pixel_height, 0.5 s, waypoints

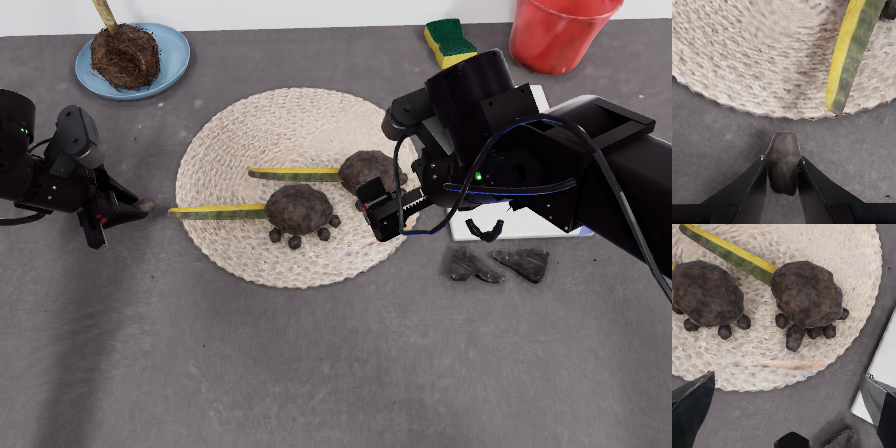R 85 454 334, -28 83 49, 86 0 51, 91. L -274 556 377, 55 79 26, 46 -3 -89, 20. Camera 602, 0 84 54, 100 0 0

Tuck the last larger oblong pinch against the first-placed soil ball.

R411189149500500500501 L136226065500486500493
